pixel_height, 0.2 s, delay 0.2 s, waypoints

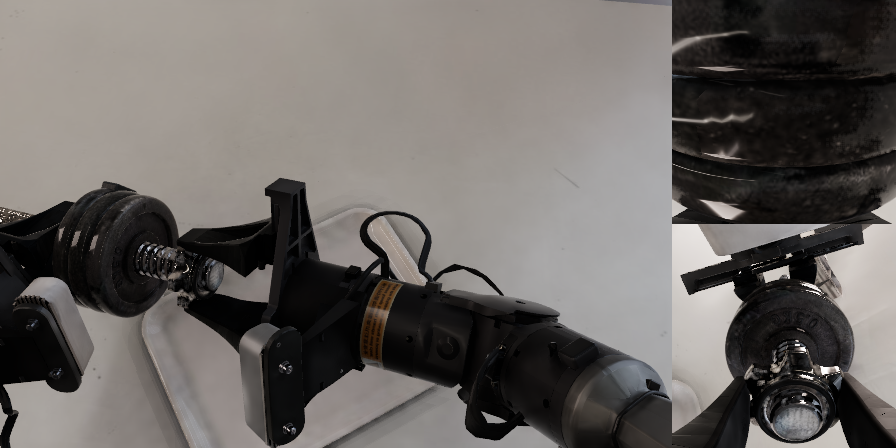R -96 471 218, -90 24 35, 0 -82 58, 45. L -211 506 273, 41 32 85, 9 92 -39, 23. Camera 647, 0 88 48, 100 0 0

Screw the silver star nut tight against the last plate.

R204274178394527541489 L071209169512502491477
